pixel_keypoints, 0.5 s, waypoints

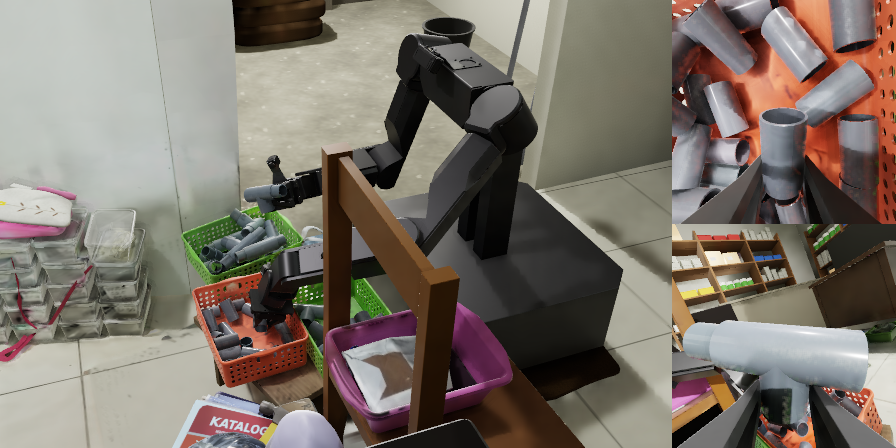R -173 -53 1888, -38 27 -89, -89 18 43, 36. L -181 240 1806, -34 67 66, 92 11 37, 29. Camera 1279, 0 -83 -56

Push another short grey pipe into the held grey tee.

R448452505436466507428466498 L443572486435582501428586508
